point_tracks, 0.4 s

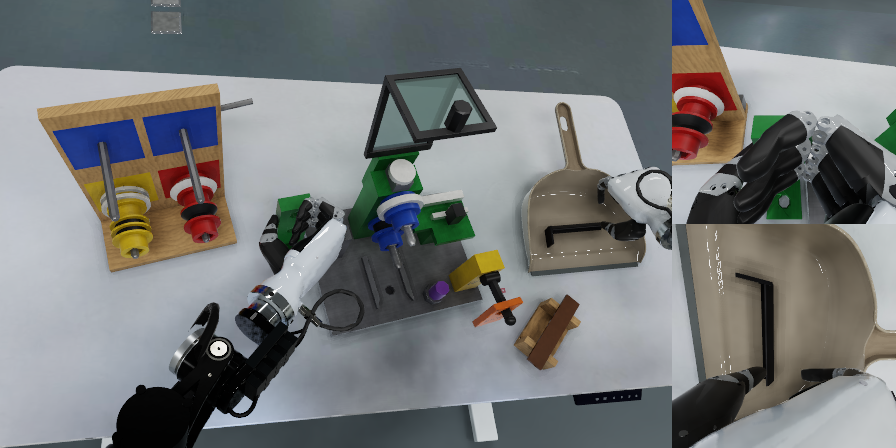R 466 -21 873, -25 16 96, -11 -98 13, 31, tips -34 98 197, -38 153 215, -44 110 161, -64 116 153, -85 122 146. L -58 -10 696, -33 -48 82, 95 -18 27, 43, tips 40 101 193, 42 177 205, 46 120 151, 68 124 144, 89 128 137. Camera 762, 18 -40 -90
0: (662.5, 198.0, 0.758)
1: (605.3, 226.5, 0.870)
2: (599.9, 198.0, 0.876)
3: (-0.034, 0.098, 0.197)
4: (-0.038, 0.153, 0.215)
5: (-0.044, 0.110, 0.161)
6: (-0.064, 0.116, 0.153)
7: (-0.085, 0.122, 0.146)
10: (320.4, 263.6, 0.598)
11: (316.0, 213.1, 0.705)
12: (272.4, 221.2, 0.688)
13: (0.040, 0.101, 0.193)
14: (0.042, 0.177, 0.205)
15: (0.046, 0.120, 0.151)
16: (0.068, 0.124, 0.144)
17: (0.089, 0.128, 0.137)

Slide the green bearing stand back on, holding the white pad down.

0: (662.5, 198.0, 0.758)
1: (605.4, 227.0, 0.869)
2: (599.8, 197.6, 0.876)
3: (-0.033, 0.098, 0.196)
10: (337.5, 292.8, 0.555)
11: (325.1, 235.3, 0.659)
12: (289.7, 241.9, 0.646)
